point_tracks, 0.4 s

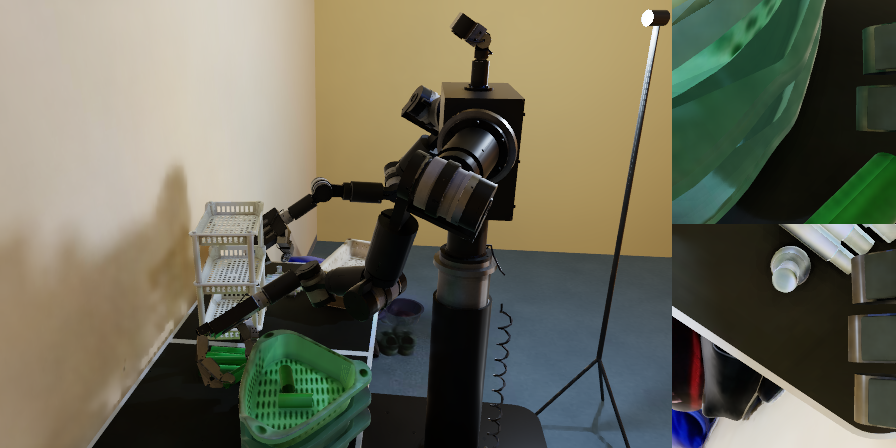R -211 121 2092, 30 44 84, 94 1 -34, 45, tips -111 -63 132, -111 -115 134, -86 -133 133, -63 -152 126. L -233 358 1473, 51 86 -2, -48 26 -84, 58, tips -106 56 137, -133 142 131, -91 141 136, -68 160 128. Camera 920, 0 -94 -34
0: (261.5, 244.3, 1.991)
1: (267.3, 258.3, 2.103)
2: (284.0, 258.9, 2.081)
3: (-0.111, -0.063, 0.132)
4: (-0.111, -0.115, 0.134)
5: (-0.086, -0.133, 0.133)
6: (-0.063, -0.152, 0.126)
10: (216.7, 327.3, 1.476)
11: (231.3, 377.2, 1.441)
12: (250.7, 362.5, 1.506)
13: (-0.106, 0.056, 0.137)
14: (-0.133, 0.142, 0.131)
15: (-0.091, 0.141, 0.136)
16: (-0.068, 0.160, 0.128)

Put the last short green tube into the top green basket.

0: (262.6, 245.4, 2.043)
1: (269.7, 259.4, 2.154)
2: (285.2, 260.9, 2.128)
3: (-0.111, -0.064, 0.132)
4: (-0.110, -0.114, 0.134)
5: (-0.087, -0.133, 0.133)
10: (212.4, 297.8, 1.423)
11: (233.6, 346.6, 1.398)
12: (247.8, 331.9, 1.467)
14: (-0.134, 0.142, 0.132)
